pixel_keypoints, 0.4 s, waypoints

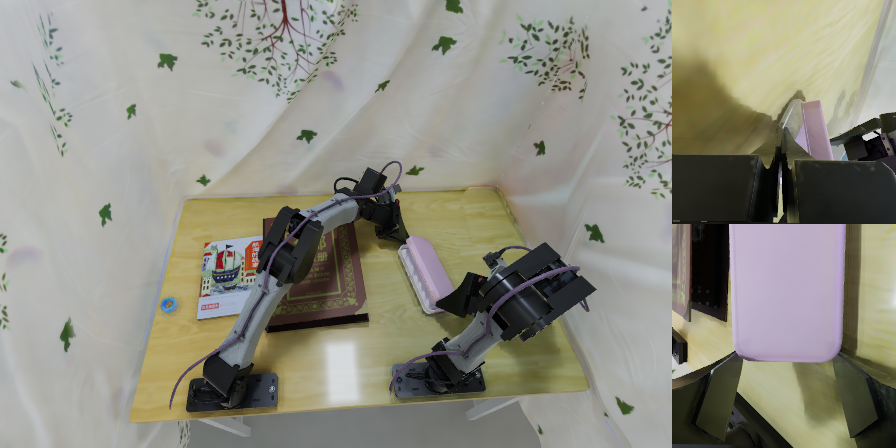R 280 195 899, -65 -14 75, 72 22 66, 82. L 200 43 1034, 82 35 46, 57 -33 -75, 0. Camera 908, -3 -56 -83

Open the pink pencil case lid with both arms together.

R663642500606608486620616490 L537507511572528511566532511
